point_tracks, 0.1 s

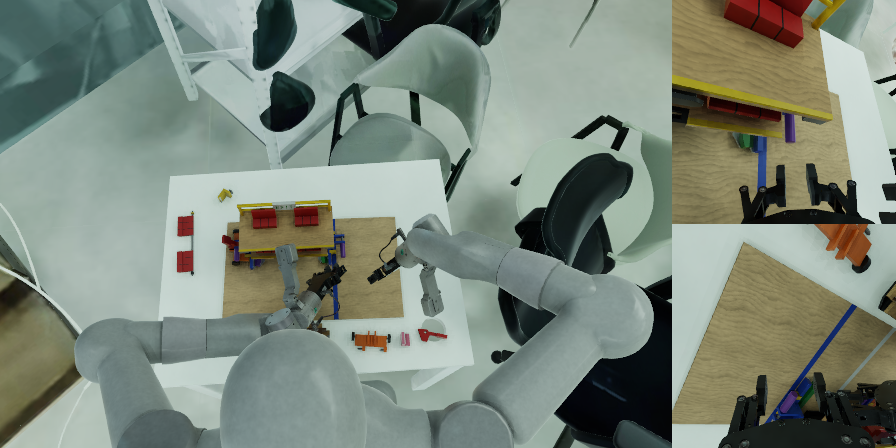R 109 125 1219, -34 39 86, -78 39 -49, 44. L -11 115 1247, 35 -44 83, 82 -28 -50, 20. Camera 1278, -1 -40 -92
0: (402.7, 258.9, 1.116)
1: (389.8, 269.1, 1.235)
2: (370.7, 280.6, 1.204)
10: (313.0, 296.6, 1.148)
11: (338.1, 268.0, 1.238)
12: (325.2, 271.6, 1.257)

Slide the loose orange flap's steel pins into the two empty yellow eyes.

0: (395.8, 260.9, 1.114)
1: (388.5, 276.2, 1.229)
2: (367.3, 285.7, 1.201)
10: (312.3, 296.9, 1.150)
11: (337.3, 268.3, 1.239)
12: (324.3, 272.0, 1.259)
